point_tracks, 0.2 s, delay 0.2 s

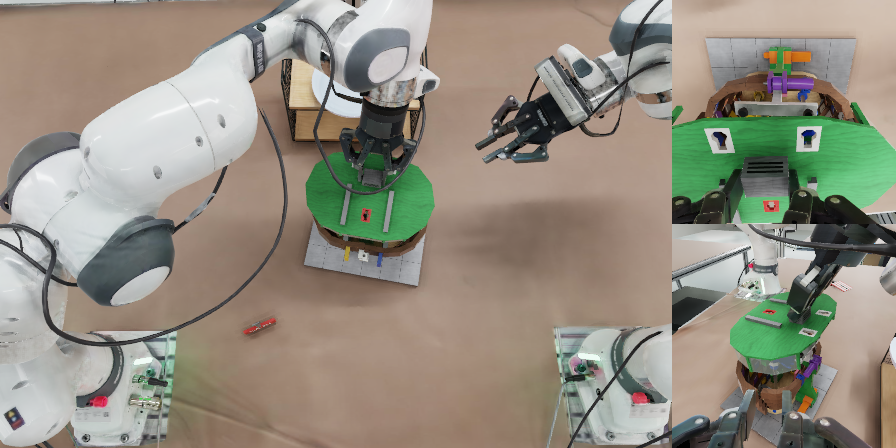R 277 -135 868, -80 43 41, -33 -90 30, 23. L 69 -89 884, -8 67 74, 98 18 -6, 36. Camera 1065, -3 -32 -95
0: (551.0, 116.5, 0.818)
1: (491.4, 160.8, 0.861)
2: (481.5, 140.8, 0.874)
10: (382.7, 123.5, 0.796)
11: (387.7, 179.2, 0.883)
12: (358.1, 173.9, 0.886)

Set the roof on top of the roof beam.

0: (550.9, 116.8, 0.818)
1: (491.4, 161.2, 0.860)
2: (481.3, 141.1, 0.874)
10: (384.6, 131.9, 0.812)
11: (380.6, 187.4, 0.893)
12: (370.2, 185.6, 0.894)
